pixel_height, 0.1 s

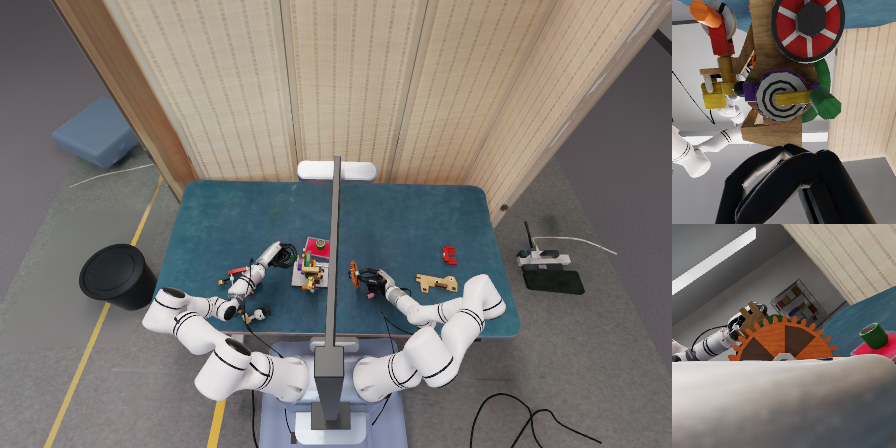R 93 1176 535, -87 -24 42, 19 64 75, 19, tips -23 98 118, -42 114 145, -35 73 84, -48 74 69, -61 80 56. L -130 1110 570, 100 -8 -5, 5 -5 100, 0, tips 21 96 104, 51 105 132, 44 73 82, 57 75 69, 70 80 55. Camera 1303, 1 84 54, 100 -1 0

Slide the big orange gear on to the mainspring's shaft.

R351273132498505512481t500500500 L297258193500500500500t500500500i500499500
